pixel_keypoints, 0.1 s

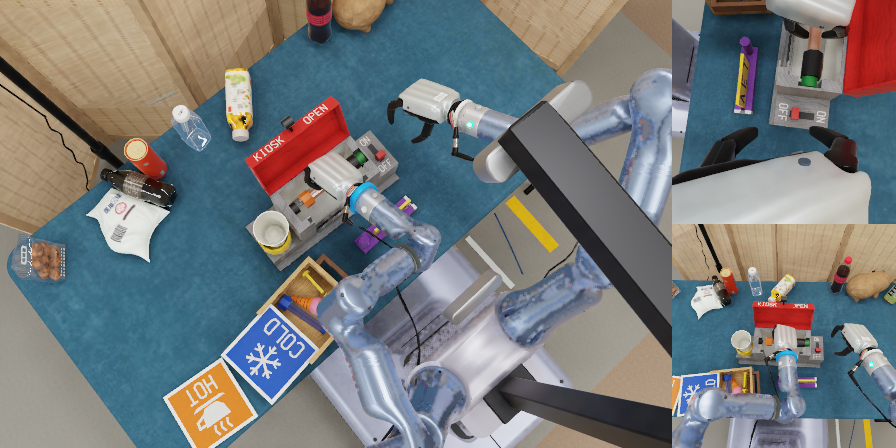R 143 -200 1128, -30 49 82, -72 -68 14, 54, tips -1 65 132, 0 138 138, -11 89 83, -29 88 79, -49 93 78. L -14 -97 1206, -10 11 99, -60 -80 3, 21, tips 8 73 133, 10 118 139, 16 85 84, 33 86 78, 51 92 73. Camera 1292, 1 -22 -98

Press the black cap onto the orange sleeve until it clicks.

R591302500580379500553342500t500500500i500500500r500500500 L496423500490434500494444500t500499500i500499500r500500500l500500500
